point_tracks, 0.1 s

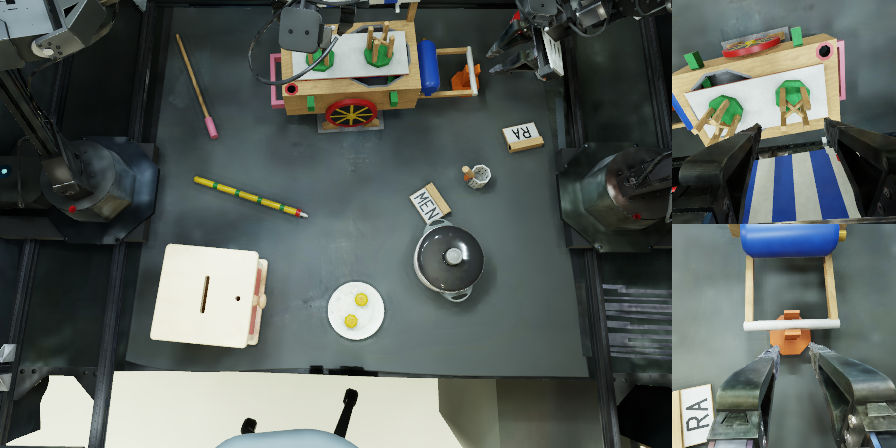R 294 -300 829, -69 20 69, -7 -97 22, 25. L -25 -297 674, 2 22 97, -99 -10 5, 55. Camera 818, -1 -22 -97
0: (562.2, 29.7, 0.745)
1: (496.4, 73.2, 0.824)
2: (493.0, 51.5, 0.833)
10: (313.4, -35.6, 0.557)
11: (294.6, 25.2, 0.676)
12: (343.7, 29.2, 0.672)

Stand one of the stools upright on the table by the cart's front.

0: (562.2, 29.7, 0.745)
1: (496.4, 73.2, 0.824)
2: (492.9, 51.7, 0.833)
10: (312.7, -32.7, 0.563)
11: (292.6, 27.2, 0.681)
12: (341.8, 31.7, 0.678)
